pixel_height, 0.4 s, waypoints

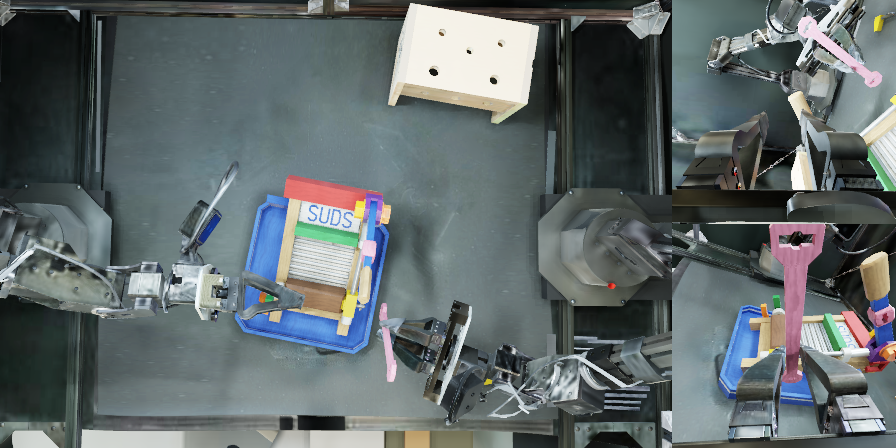R 89 712 -121, -94 19 29, 20 -38 90, 11. L -39 592 -65, 99 9 -3, -10 98 -17, 29. Camera 859, 2 100 5, 100 -2 0

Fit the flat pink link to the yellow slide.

R375324121497500495489 L310278261537507494501
